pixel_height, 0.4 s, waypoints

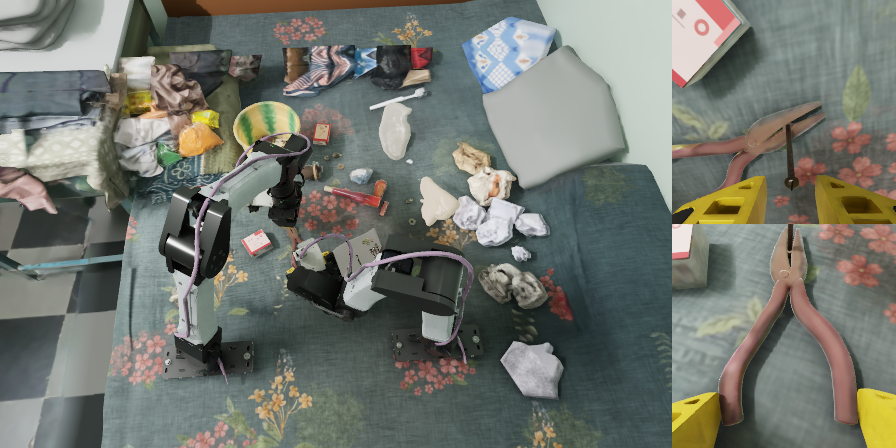R -76 967 379, -35 61 71, 89 -2 46, 70. L -123 912 488, 1 100 0, 11 0 99, 25. Camera 981, 0 89 46, 100 1 0

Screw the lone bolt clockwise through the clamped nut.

R308265013499500500499 L288218065498498501501
